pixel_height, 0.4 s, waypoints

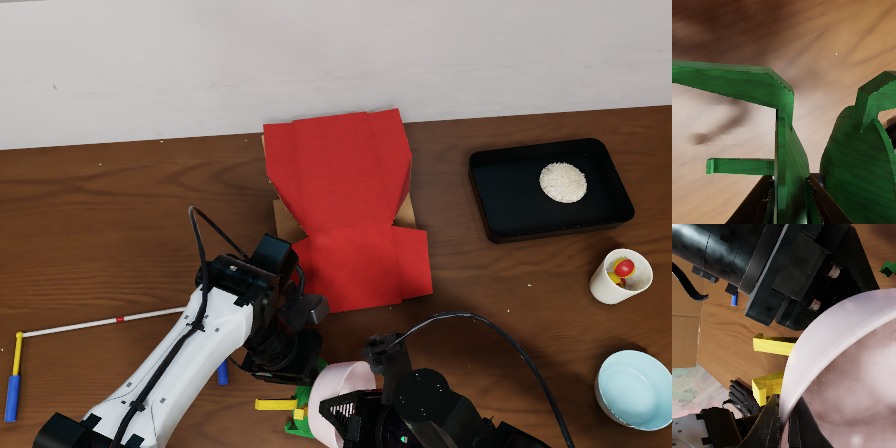R -14 684 110, -78 55 30, 61 77 18, 5. L -44 781 165, 42 86 -27, 86 -48 -19, 14. Camera 896, -1 88 47, 100 1 0

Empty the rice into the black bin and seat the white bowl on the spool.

R332414196497500496495 L312381118499500498486
